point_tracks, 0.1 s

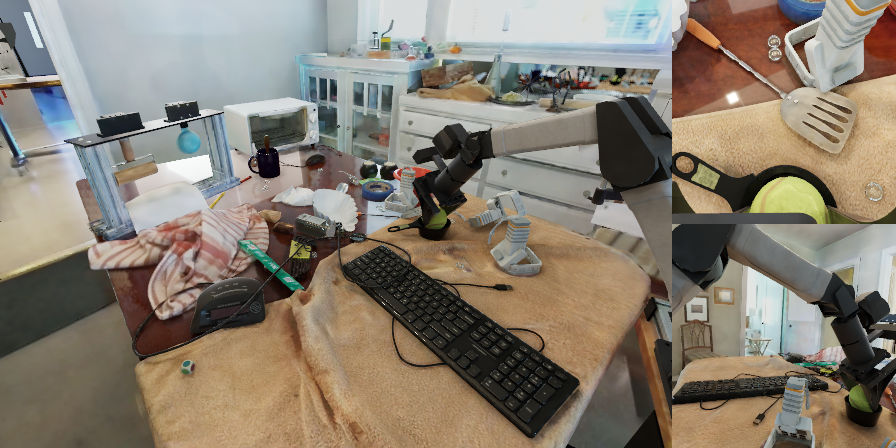R 260 -13 874, -30 48 83, 85 -27 46, 59. Camera 489, -1 -86 -50
0: (462.7, 193.6, 0.774)
1: (423.9, 223.0, 0.855)
2: (445.3, 215.0, 0.892)

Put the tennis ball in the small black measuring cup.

0: (462.7, 193.4, 0.774)
1: (426.4, 221.8, 0.860)
2: (442.8, 215.6, 0.887)
